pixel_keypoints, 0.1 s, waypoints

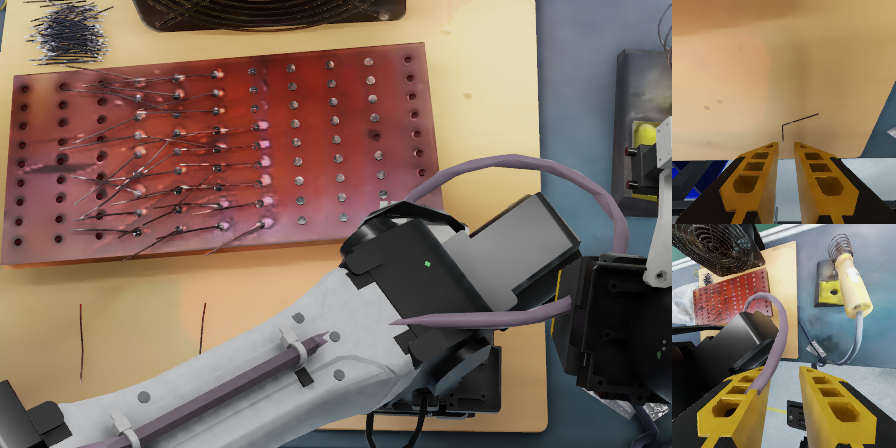R 151 42 632, -14 -14 98, 98 9 15, 26. L 59 111 836, 8 29 95, 100 2 -9, 14. Camera 864, -8 -29 -95

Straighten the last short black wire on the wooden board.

R872701498744612499817622498 L582685503611735502556732503
